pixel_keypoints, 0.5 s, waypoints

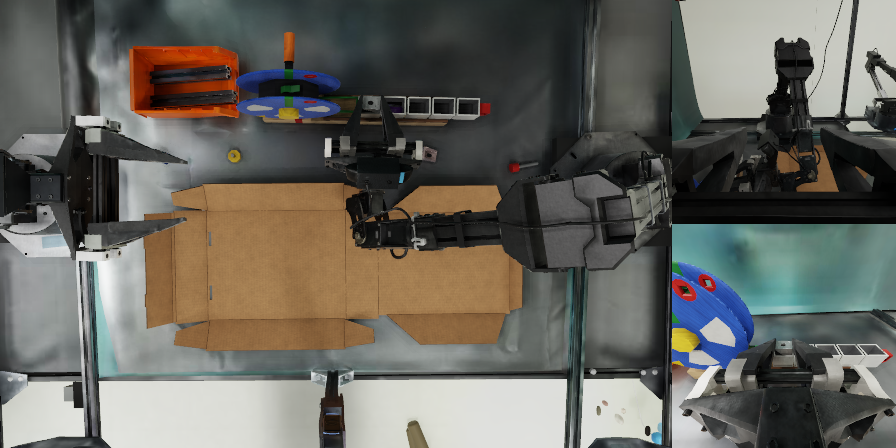R 57 -187 785, 2 -99 11, 100 2 1, 27. L -179 -36 533, 100 2 0, -2 100 3, 54. Camera 864, 1 3 -100

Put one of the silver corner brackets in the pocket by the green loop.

R535435500517324500553325501 L225448500
